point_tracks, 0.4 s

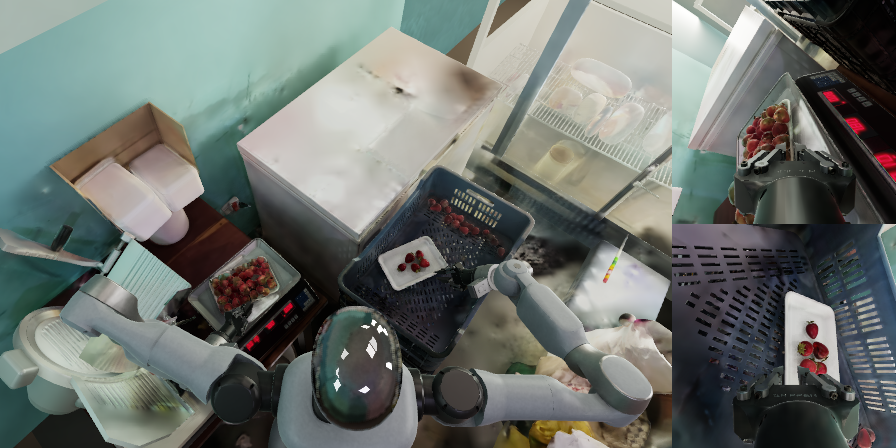R 342 174 1380, -50 7 86, -35 -93 -13, 20. L -281 265 1351, 33 -44 84, 27 89 36, 13. Camera 1449, 2 -51 -86
0: (464.6, 276.9, 1.277)
1: (439.1, 280.7, 1.383)
2: (435.3, 270.0, 1.378)
10: (231.3, 327.6, 1.250)
11: (252.7, 308.1, 1.357)
12: (249.3, 299.9, 1.345)

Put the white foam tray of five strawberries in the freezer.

0: (464.0, 277.3, 1.279)
1: (438.6, 281.0, 1.386)
2: (435.0, 270.4, 1.381)
10: (226.8, 331.8, 1.216)
11: (249.2, 312.3, 1.324)
12: (245.5, 303.5, 1.312)
